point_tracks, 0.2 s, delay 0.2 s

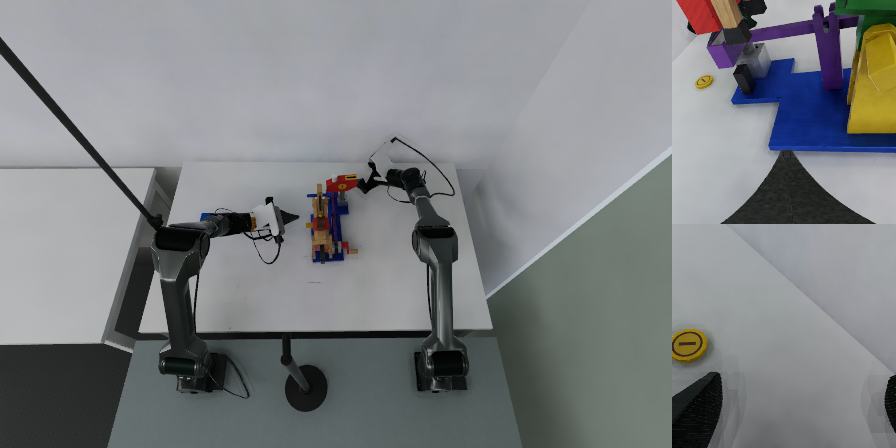R 96 -174 1200, -62 -21 76, 64 -69 33, 92. L -130 -19 1077, 83 -10 54, 28 93 -25, 0. Camera 980, 1 -50 -87
0: (389.1, 177.6, 1.109)
1: (353.6, 184.5, 1.181)
2: (373.4, 163.7, 1.219)
10: (257.6, 221.6, 1.012)
11: (295.2, 220.9, 1.075)
12: (293.6, 215.0, 1.080)

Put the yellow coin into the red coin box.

0: (376.3, 175.7, 1.109)
1: (341.6, 182.6, 1.181)
2: (362.0, 161.9, 1.219)
10: (257.7, 221.5, 1.012)
11: (295.2, 220.9, 1.075)
12: (293.6, 214.9, 1.080)
